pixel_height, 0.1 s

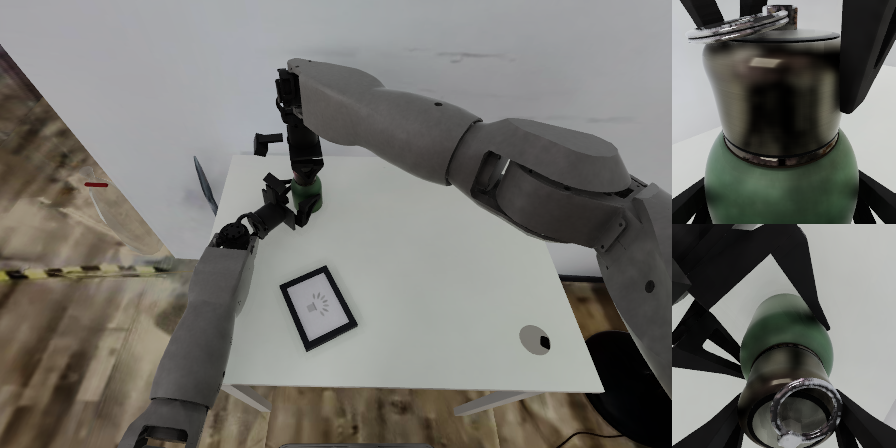R -67 556 536, -1 100 1, -15 -1 99, 53. L -74 623 532, 68 5 74, 74 0 -68, 75. Camera 681, 0 82 57, 100 0 0

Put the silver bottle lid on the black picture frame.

R307170126500447500459 L306191057499501501459
